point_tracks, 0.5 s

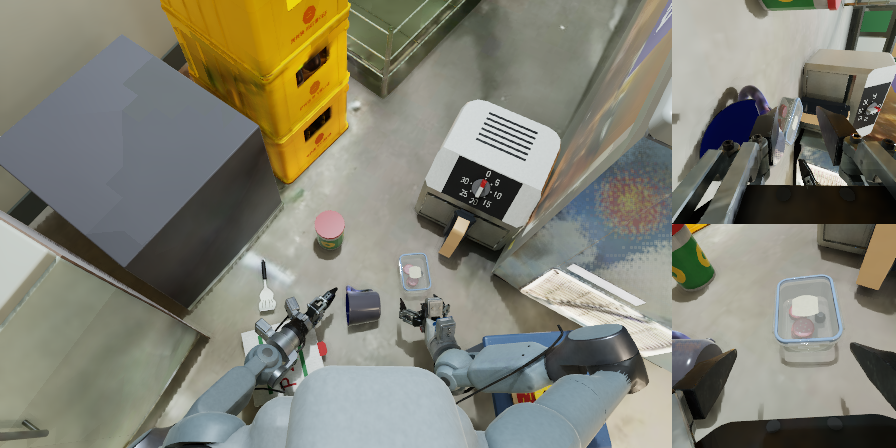R 240 215 1369, -16 -46 88, 99 -10 12, 101. L -7 203 1347, 60 -51 62, 19 -66 -73, 35. Camera 1449, -1 -37 -93
0: (430.6, 322.9, 1.264)
1: (397.2, 299.1, 1.361)
2: (436.7, 294.4, 1.376)
10: (307.3, 320.1, 1.273)
11: (335.3, 288.4, 1.327)
12: (331.9, 298.9, 1.367)

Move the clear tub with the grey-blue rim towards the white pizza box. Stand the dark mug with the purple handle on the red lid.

0: (429.8, 325.5, 1.296)
1: (399.4, 300.6, 1.397)
2: (438.8, 297.0, 1.405)
10: (308.5, 329.6, 1.280)
11: (338.1, 298.7, 1.330)
12: (335.8, 309.2, 1.369)
